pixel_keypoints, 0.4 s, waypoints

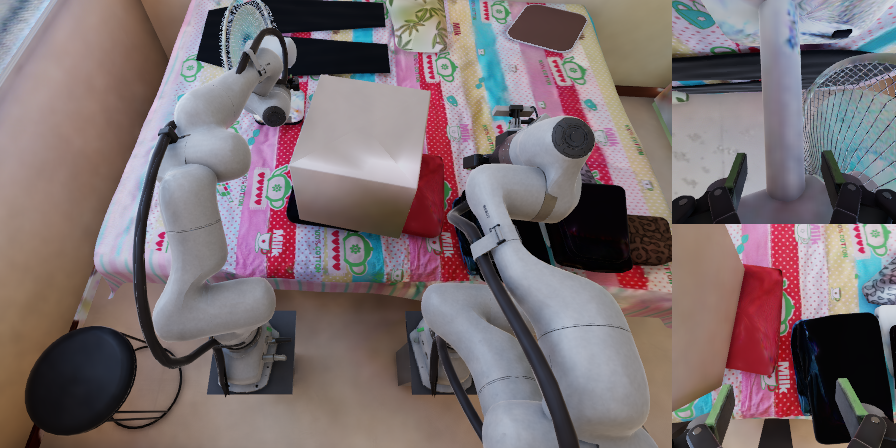R 381 -146 913, 2 -3 100, 100 0 -2, 91. L -203 -533 1326, -6 -64 77, -100 3 -5, 70. Camera 1133, 1 -45 -89

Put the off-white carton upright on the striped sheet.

L443315489432298492459298492
